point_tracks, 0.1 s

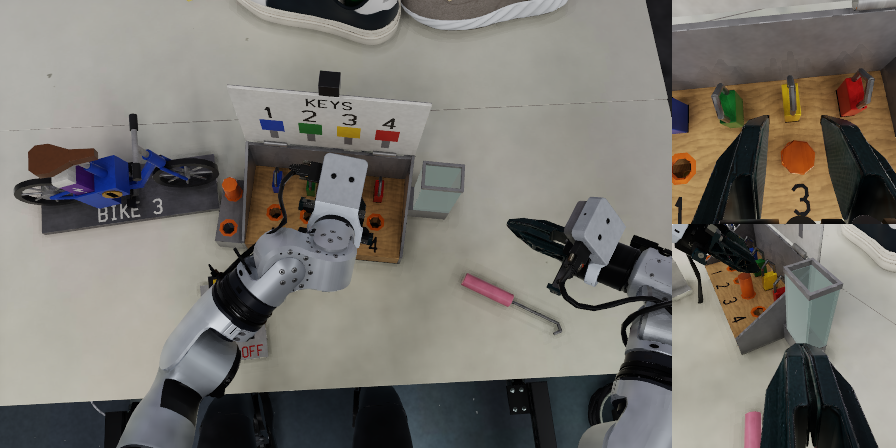R 213 3 712, -80 -37 47, 52 -82 25, 0. L 9 -36 781, 11 -45 88, 98 20 -2, 29. Camera 835, 0 -27 -96
0: (621.5, 267.3, 0.656)
1: (513.2, 233.1, 0.710)
2: (520.8, 219.2, 0.714)
10: (331.3, 240.9, 0.675)
11: (361.4, 200.2, 0.781)
12: (323.9, 192.6, 0.782)

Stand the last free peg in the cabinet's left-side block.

0: (621.5, 267.1, 0.656)
1: (513.1, 233.2, 0.710)
2: (520.7, 219.2, 0.715)
10: (321.7, 236.9, 0.663)
11: (362.3, 210.2, 0.771)
12: (325.1, 195.4, 0.775)
